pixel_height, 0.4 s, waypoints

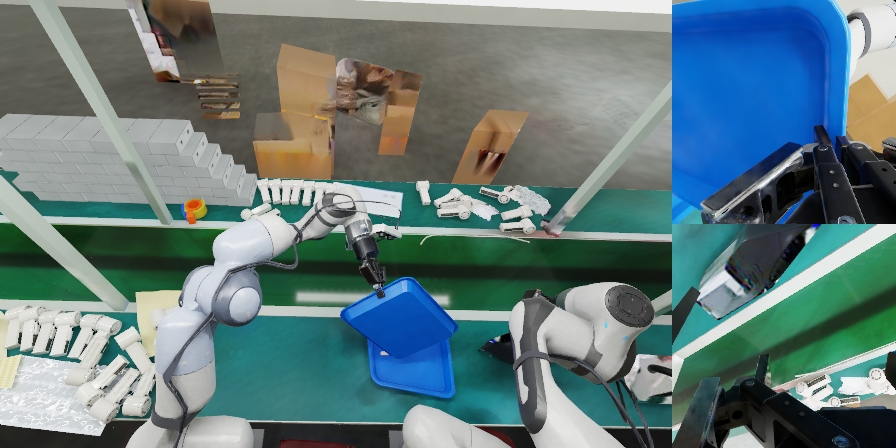R 593 750 365, 27 88 39, -81 -1 58, 88. L 156 781 426, 29 29 -91, -54 -74 -40, 7. Camera 1149, 3 75 66, 100 -3 0

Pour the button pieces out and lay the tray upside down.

R547311399500500500500 L382293371500501500493
